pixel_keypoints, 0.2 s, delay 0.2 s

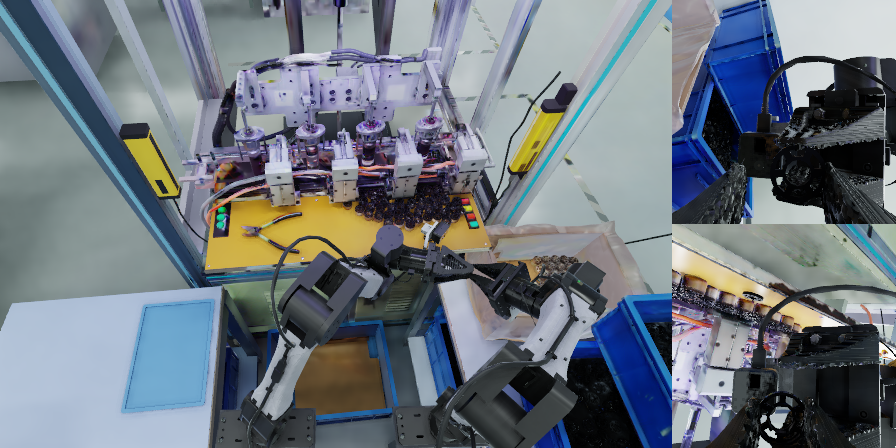R 300 104 805, -55 -30 78, -68 70 -21, 23. L 283 103 816, 96 18 -21, -12 -41 -90, 39. Camera 1015, 0 -57 -82

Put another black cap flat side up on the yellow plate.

R691610500644563499634581501 L575551493633561497628572491
